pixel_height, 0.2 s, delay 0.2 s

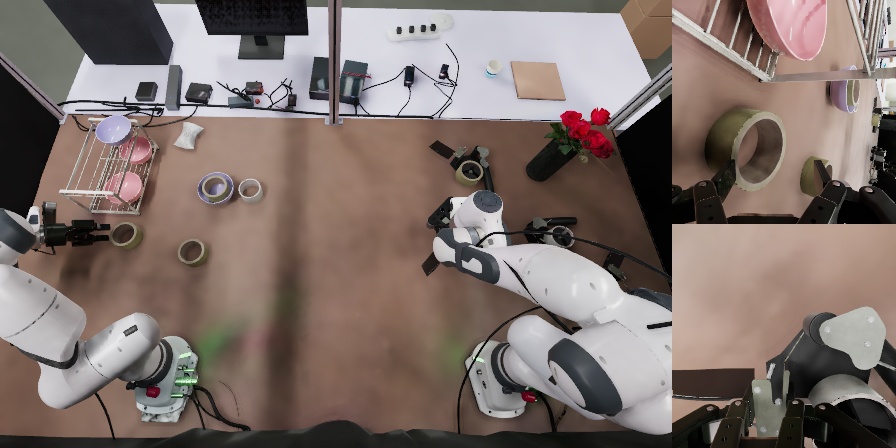R 395 1075 368, 4 100 2, 70 -5 71, 30. L -785 1094 414, 77 57 28, 54 -82 19, 75. Camera 1182, 1 92 38, 100 -1 0

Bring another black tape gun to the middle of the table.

R416234104499546506470 L100232101501504505499
